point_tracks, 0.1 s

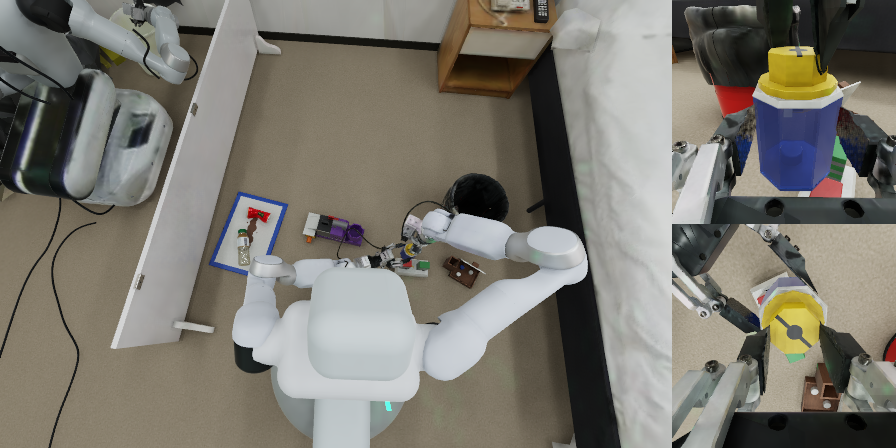R 317 101 1290, -4 34 94, 50 -81 31, 36. L 312 114 1327, 95 -27 18, 31 90 -31, 58. Camera 1491, 0 -32 -95
0: (421.7, 240.1, 1.177)
1: (410.2, 254.3, 1.281)
2: (416.0, 242.9, 1.298)
10: (383.7, 259.2, 1.306)
11: (413.3, 259.6, 1.315)
12: (406.2, 242.5, 1.339)

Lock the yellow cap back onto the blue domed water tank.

0: (421.7, 240.2, 1.177)
1: (412.2, 250.6, 1.286)
2: (414.3, 246.6, 1.293)
10: (384.3, 259.1, 1.304)
11: (412.2, 255.0, 1.318)
12: (408.9, 246.9, 1.329)
